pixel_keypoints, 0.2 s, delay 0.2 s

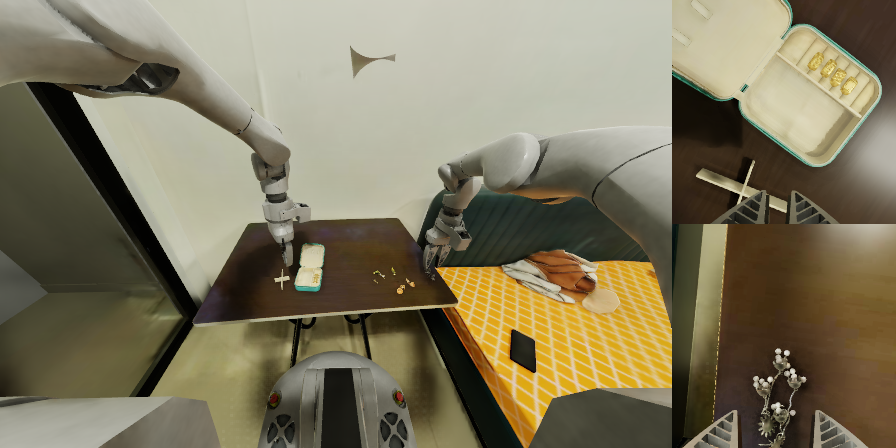R 387 165 760, -2 85 52, -99 7 -14, 39. L -170 132 665, -1 85 52, 54 44 -71, 10. Base. Camera 580, 1 -85 -52

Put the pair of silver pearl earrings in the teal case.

R603526503603561504586563505 L448514501454560495450551507 B500500500
